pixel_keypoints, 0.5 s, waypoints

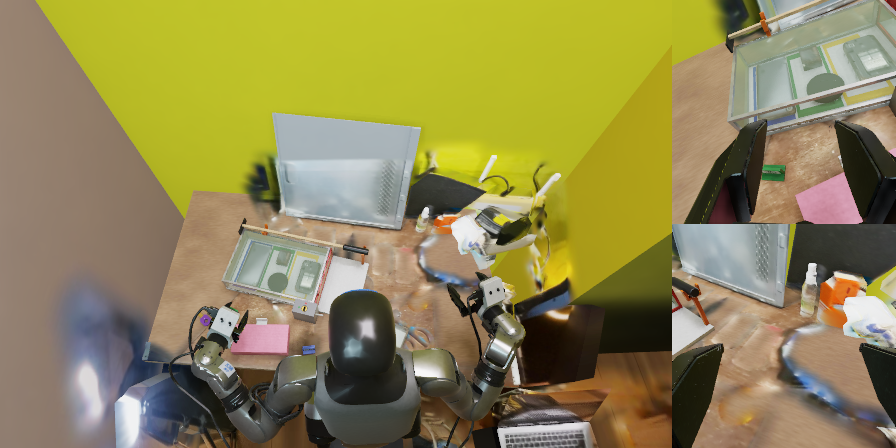R 326 146 1021, -39 -60 70, 92 -34 22, 82. L -253 221 1039, 25 -53 81, 89 45 2, 43. Camera 1156, -2 -50 -87

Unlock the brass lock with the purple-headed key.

L378656534400625550388602536
